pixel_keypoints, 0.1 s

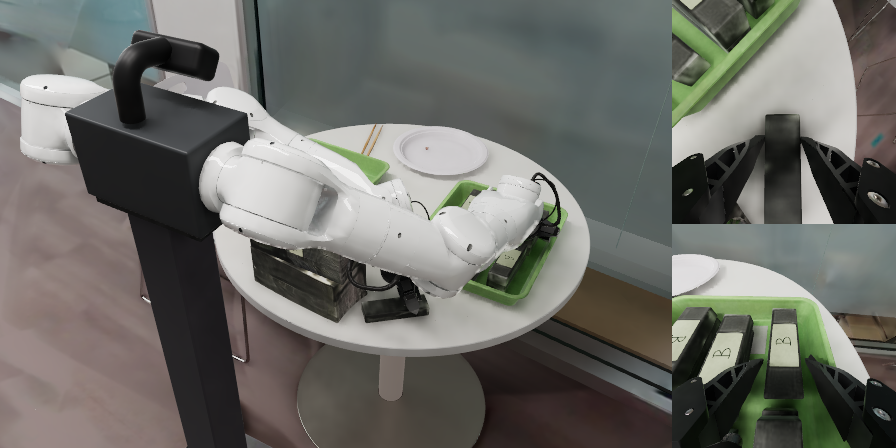R 433 13 1426, 37 20 91, 86 30 -42, 52. L 155 161 1282, 28 74 61, 15 60 -79, 41. Camera 922, -1 -80 -60

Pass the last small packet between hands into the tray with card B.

R685487494674496496709511494 L563549494578624499573600489
